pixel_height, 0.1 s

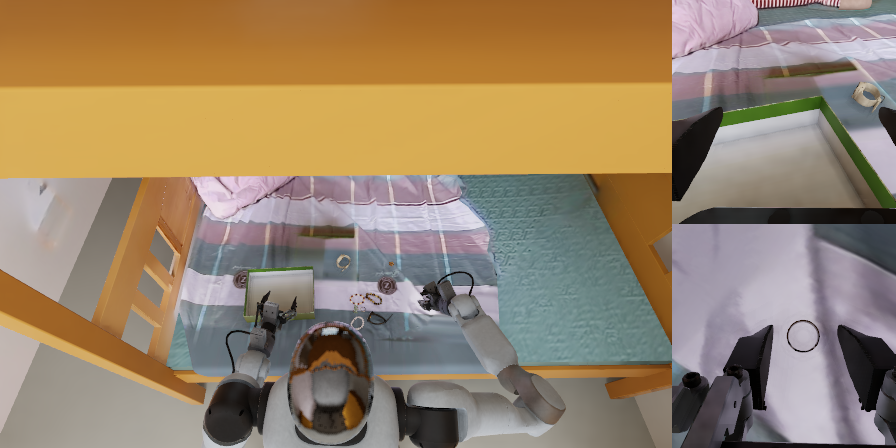R 362 1417 570, -24 86 45, 89 0 46, 43. L -191 1228 514, 22 28 93, 97 -1 -22, 98. Camera 1428, 0 83 55, 100 0 0

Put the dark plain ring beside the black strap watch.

R423300010500500499457
